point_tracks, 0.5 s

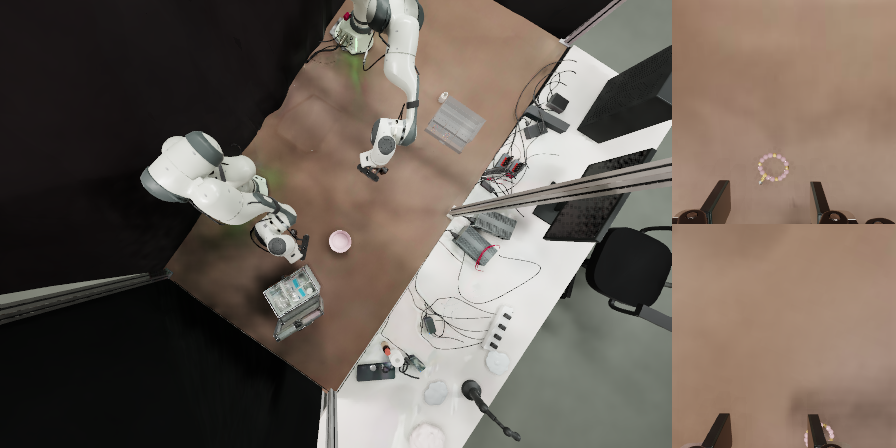R -223 98 1227, 1 4 100, -20 98 -4, 51. L 201 -300 1245, 0 3 100, -80 -60 2, 54. Camera 1294, 0 -3 -100
0: (289.5, 243.4, 1.107)
1: (295.6, 235.9, 1.228)
2: (292.8, 248.9, 1.226)
10: (377.1, 161.8, 1.125)
11: (367.7, 164.4, 1.246)
12: (378.7, 172.5, 1.244)

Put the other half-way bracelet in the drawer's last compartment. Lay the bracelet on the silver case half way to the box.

0: (284.7, 247.9, 1.106)
1: (291.1, 239.9, 1.228)
2: (288.4, 252.9, 1.225)
10: (377.1, 161.8, 1.125)
11: (367.8, 164.4, 1.245)
12: (378.7, 172.5, 1.244)
